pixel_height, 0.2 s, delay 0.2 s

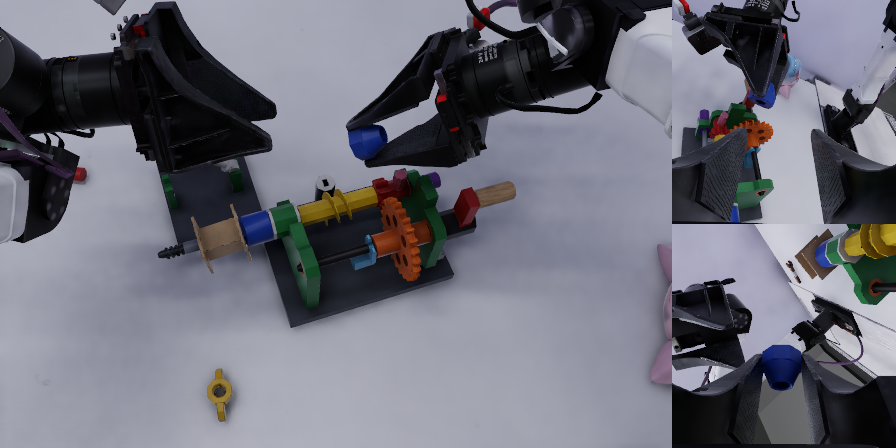R 56 487 347, -84 54 1, 47 73 -50, 30. L -41 449 335, 99 -12 7, 0 -47 -88, 52. Camera 706, 5 88 47, 100 -5 0

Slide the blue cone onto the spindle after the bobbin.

R337116250502489517470 L256120257501501500499
